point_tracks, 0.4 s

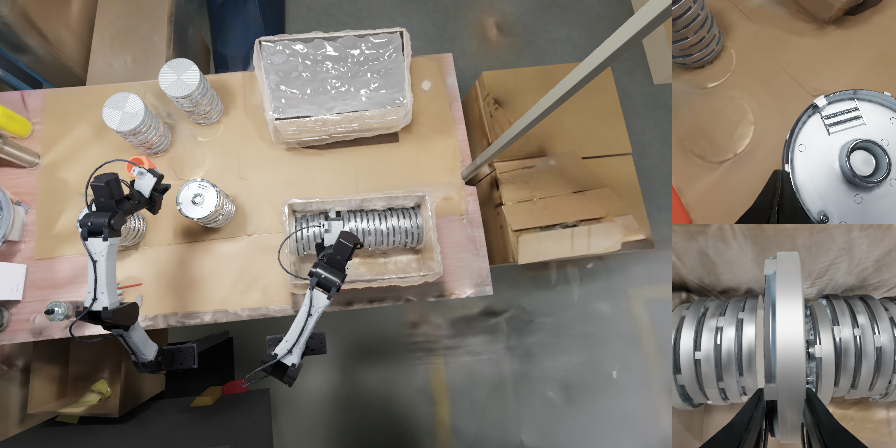R -7 45 1094, -2 -41 91, 100 -8 -2, 22. L -524 -114 1098, 42 -45 79, 81 57 -10, 0. Camera 1317, 0 -17 -98
0: (334.4, 257.9, 0.985)
1: (327.0, 239.2, 1.095)
2: (340.6, 238.1, 1.094)
10: (132.9, 202.8, 1.003)
11: (169.0, 188.9, 1.096)
12: (164.1, 185.3, 1.099)

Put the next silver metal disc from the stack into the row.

0: (335.0, 258.1, 1.040)
1: (332.2, 241.2, 1.151)
2: (338.4, 240.8, 1.150)
10: (134.1, 202.3, 1.010)
11: (170.1, 188.9, 1.104)
12: (165.1, 185.2, 1.106)
